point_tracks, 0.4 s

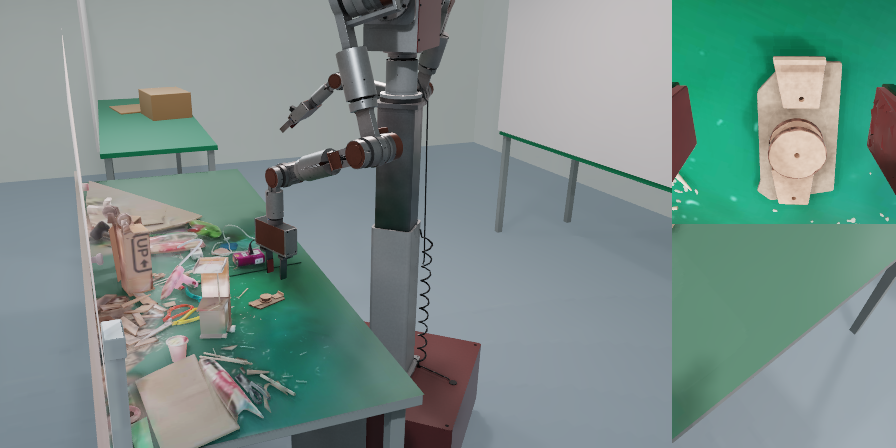R -205 -413 2663, -69 55 48, 35 -33 88, 84. L -180 145 1902, -1 94 34, 67 25 -69, 57. Base. Camera 871, 0 -94 -34
0: (306.6, 109.1, 2.606)
1: (282.7, 129.3, 2.618)
2: (292.9, 124.6, 2.709)
10: (275.6, 234.7, 1.861)
11: (284.5, 275.5, 1.875)
12: (269.0, 267.7, 1.929)
base: (0.000, 0.000, 0.000)

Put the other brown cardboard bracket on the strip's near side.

0: (306.6, 109.1, 2.606)
1: (282.7, 129.3, 2.618)
2: (292.8, 124.6, 2.709)
10: (277.9, 222.6, 1.847)
11: (287.4, 263.8, 1.860)
12: (271.3, 256.5, 1.914)
